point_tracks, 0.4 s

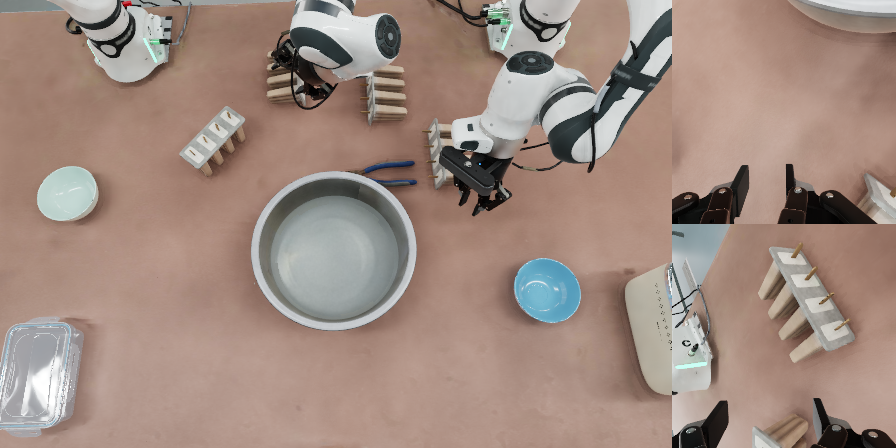R -111 -328 1049, -56 -6 83, 65 59 48, 73. L 295 -40 1025, -7 63 77, -64 -62 45, 35. Camera 1042, -3 -32 -95
0: (314.5, 66.7, 0.950)
1: (272.2, 62.7, 1.027)
2: (301.0, 93.3, 1.072)
10: (487.6, 165.9, 0.932)
11: (460.8, 198.2, 1.037)
12: (479.9, 213.2, 1.012)

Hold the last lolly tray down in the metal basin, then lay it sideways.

0: (297.8, 108.9, 0.926)
1: (251.1, 109.5, 0.997)
2: (289.6, 110.7, 1.049)
10: (534.6, 181.5, 0.896)
11: (512.7, 230.8, 0.972)
12: (541.2, 235.8, 0.948)
